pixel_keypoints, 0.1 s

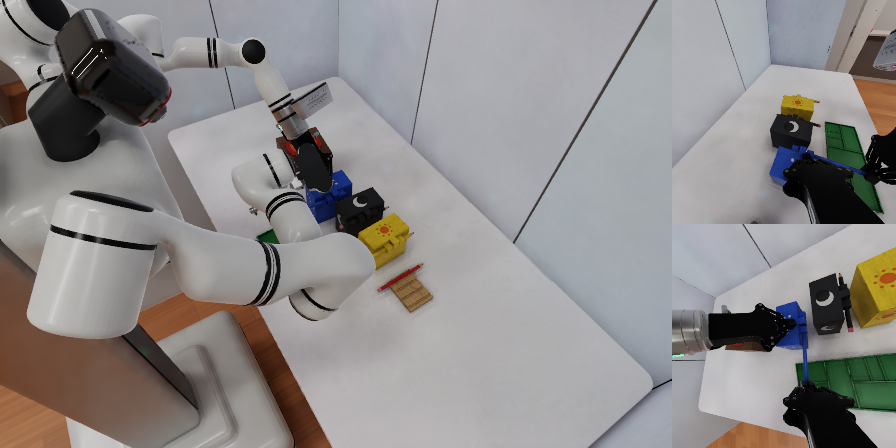R -117 -17 962, -4 18 98, 42 90 -15, 7. L -18 -90 993, 48 81 34, -68 59 -45, 0. Camera 847, 0 -61 -80

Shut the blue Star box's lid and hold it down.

R447469502450482501454493502 L467377501490447501495441501
